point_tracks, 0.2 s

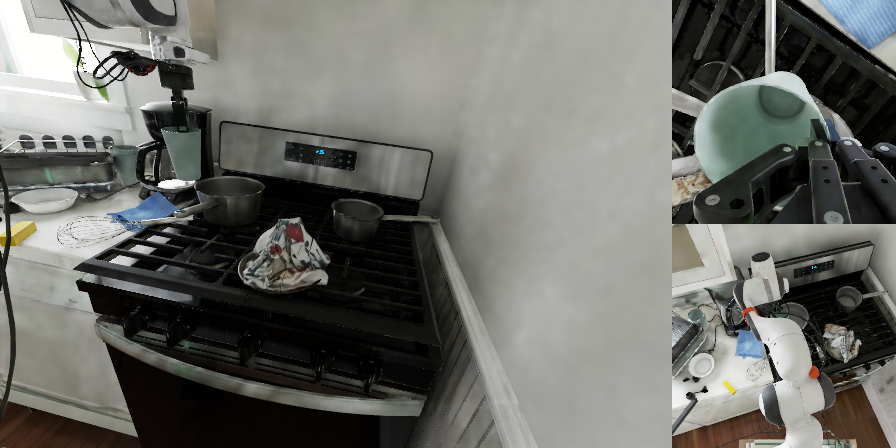R -407 -235 726, -6 94 35, -40 -34 85, 4. Camera 412, 12 -90 -43
0: (177.6, 86.4, 0.685)
1: (183.7, 136.5, 0.716)
2: (184.4, 135.9, 0.737)

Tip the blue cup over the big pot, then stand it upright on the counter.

0: (192.8, 85.5, 0.696)
1: (197.9, 134.8, 0.728)
2: (197.3, 134.4, 0.745)
